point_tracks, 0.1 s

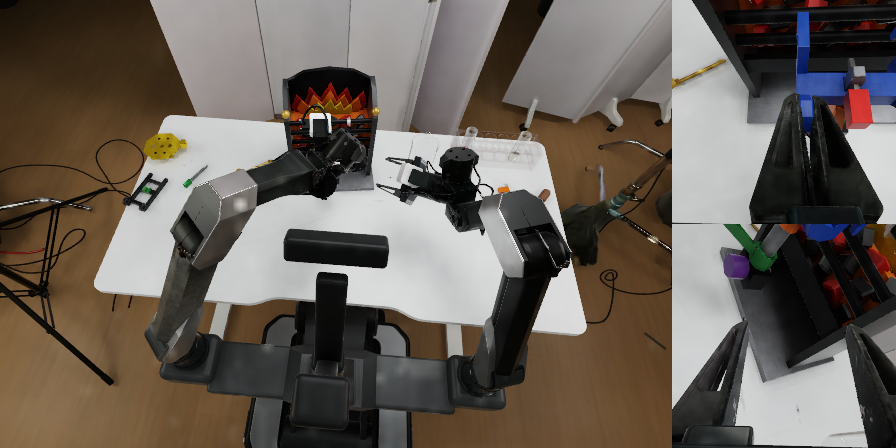R 120 -119 903, -80 -32 50, 33 -94 -7, 58. L -40 -162 876, -8 -45 89, 100 -2 8, 7. Camera 902, 1 -50 -87
0: (434.5, 187.5, 0.843)
1: (381.3, 189.1, 0.906)
2: (392.7, 157.7, 0.900)
10: (320.7, 169.8, 0.769)
11: (324.5, 152.8, 0.877)
12: (312.7, 152.9, 0.875)

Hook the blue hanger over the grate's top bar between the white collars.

0: (434.4, 187.6, 0.843)
1: (381.3, 189.2, 0.906)
2: (392.8, 157.5, 0.900)
10: (318.8, 154.7, 0.751)
11: (322.3, 137.5, 0.856)
12: (313.3, 137.7, 0.856)
